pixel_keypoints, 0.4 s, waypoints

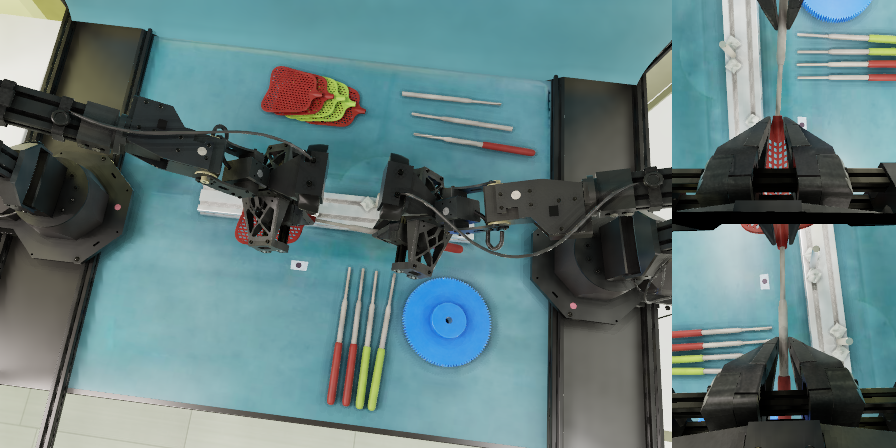R 69 11 766, -61 16 77, 18 -92 34, 8. L -41 -12 764, 54 32 78, -14 95 -29, 8. Camera 897, 1 -29 -96

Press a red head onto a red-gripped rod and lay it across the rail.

R600490501539519503541501500 L428446500477500502480482499
